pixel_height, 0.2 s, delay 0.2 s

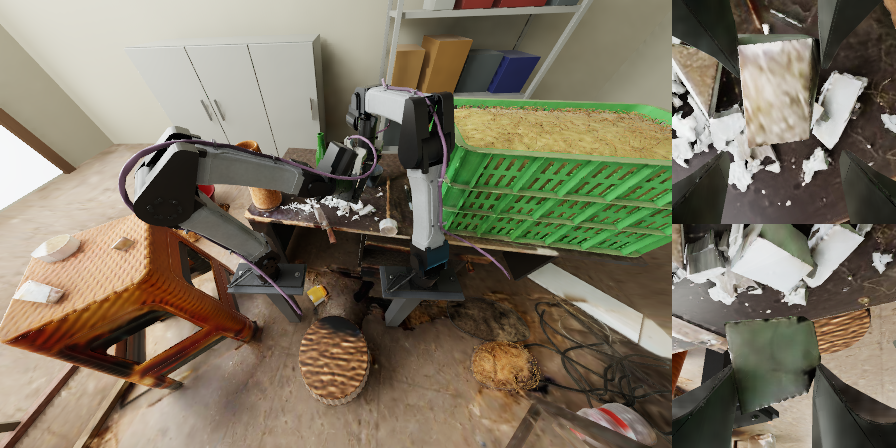R 73 415 556, 0 100 -9, 89 -4 -46, 40. L 42 425 501, 44 53 73, 85 2 -53, 59. Camera 547, -2 76 65, 100 3 0

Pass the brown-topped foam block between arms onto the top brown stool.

R360180132500500500496 L354189120501496499501
